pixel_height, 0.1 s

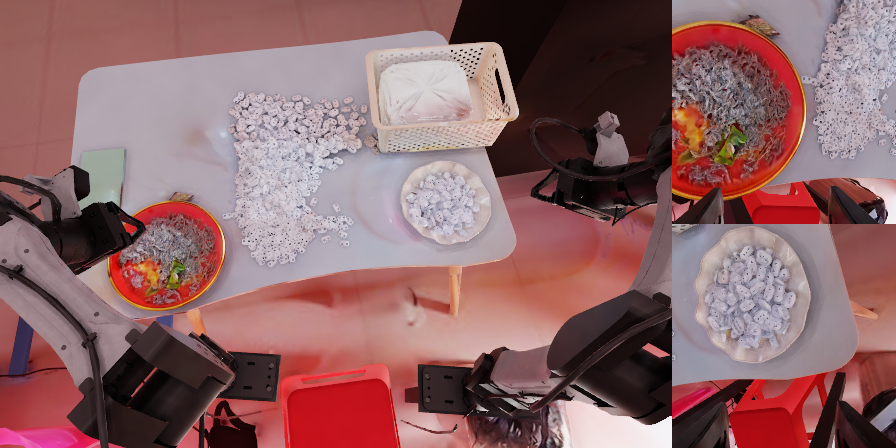R 349 606 305, -31 89 33, 92 37 -12, 53. L -320 601 234, 19 88 44, 87 -36 33, 52. Camera 816, 0 92 39, 100 -1 0

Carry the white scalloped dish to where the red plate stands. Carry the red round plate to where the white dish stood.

R545196189501498517499 L116249196505495488499
